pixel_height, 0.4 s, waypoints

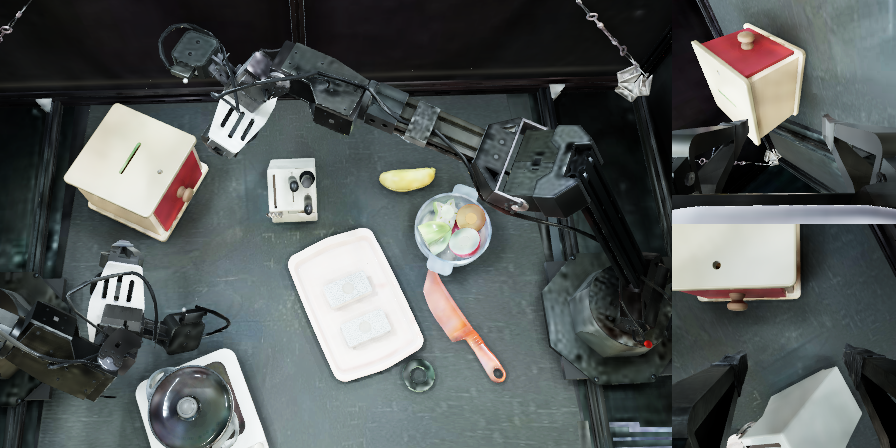R -150 825 467, -48 86 14, 40 8 91, 62. L -290 873 273, -12 64 76, -28 71 -64, 62. Camera 1007, 1 93 36, 100 -1 0

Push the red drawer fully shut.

R224129182500500500501 L123271132500502500501
